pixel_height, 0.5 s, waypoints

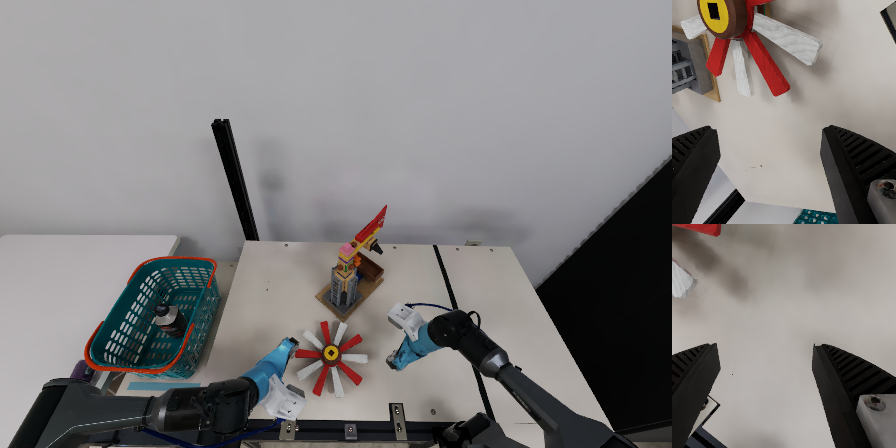R 199 763 277, -22 96 17, 74 5 67, 67. L -109 719 232, 20 82 54, -55 55 -63, 68. Camera 853, 2 71 70, 100 -3 0

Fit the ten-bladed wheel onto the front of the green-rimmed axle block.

R400348094502500501501 L288363118470459492501
